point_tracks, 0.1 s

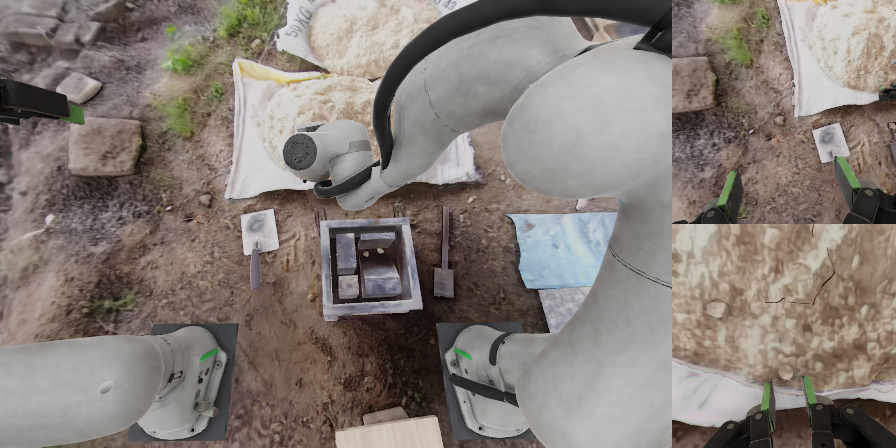R -32 -161 836, 11 -8 99, 97 -22 -12, 31. L -411 -154 384, 0 -16 99, 100 -1 0, 87. Camera 806, 0 -36 -93
0: (319.5, 167.6, 0.717)
1: (318.1, 174.6, 0.839)
2: (333.8, 170.6, 0.833)
10: (-77.4, 88.5, 0.266)
11: (87.3, 116.6, 0.384)
12: (13.1, 117.7, 0.384)

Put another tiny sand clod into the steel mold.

0: (319.9, 167.8, 0.730)
1: (318.4, 174.6, 0.852)
2: (333.9, 170.8, 0.846)
